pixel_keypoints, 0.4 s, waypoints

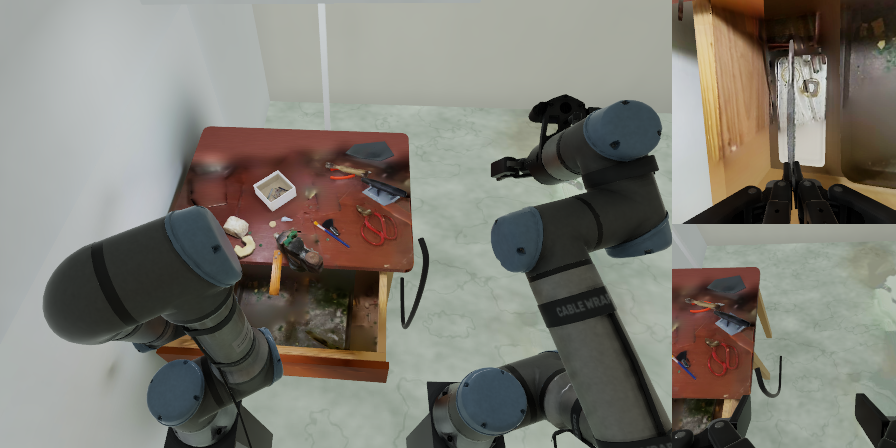R 366 -94 814, 3 7 100, 100 4 -3, 88. L -371 240 1157, -26 56 79, 96 21 17, 5. Camera 1068, -2 -56 -83

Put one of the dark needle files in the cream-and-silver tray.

L370618563373642558367641559
